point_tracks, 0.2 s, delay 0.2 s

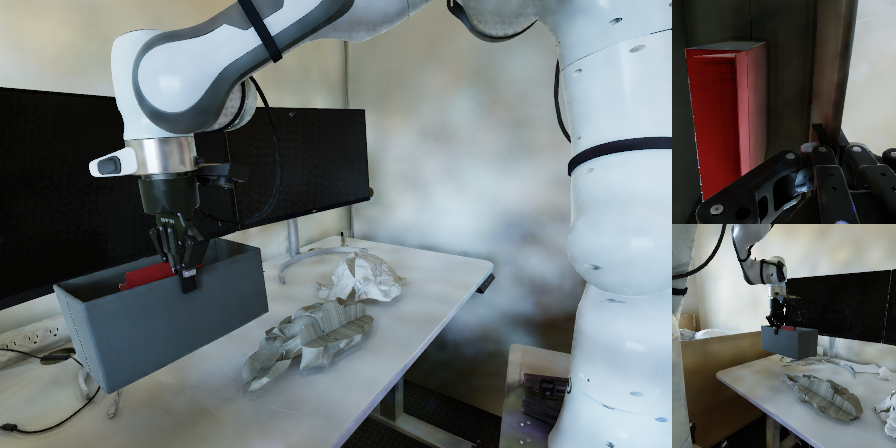R -231 90 556, 6 97 24, 79 10 -61, 7. Camera 458, -4 -97 -24
0: (172.9, 206.2, 0.527)
1: (181.6, 280.9, 0.564)
2: (190.9, 284.4, 0.548)

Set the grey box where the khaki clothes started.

0: (147.5, 221.8, 0.465)
1: (159.0, 305.2, 0.500)
2: (165.8, 309.0, 0.488)
